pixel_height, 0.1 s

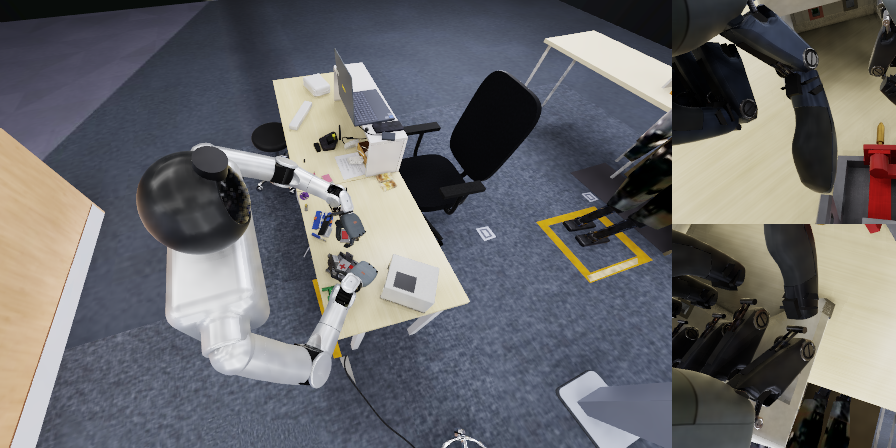R 82 1018 422, 0 100 6, 60 -5 80, 13, tips 22 91 50, 6 134 127, -22 87 78, -43 102 82, -63 120 75. L 29 949 544, -25 94 -23, -66 1 75, 30, tips 20 -59 62, 15 -136 137, -18 -101 59, -38 -117 63, -56 -130 67. Camera 1081, 0 83 56, 100 0 0

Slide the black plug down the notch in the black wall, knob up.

R354276061500500501487t500499501i500499500 L342242132500500500504t500500501i500501500
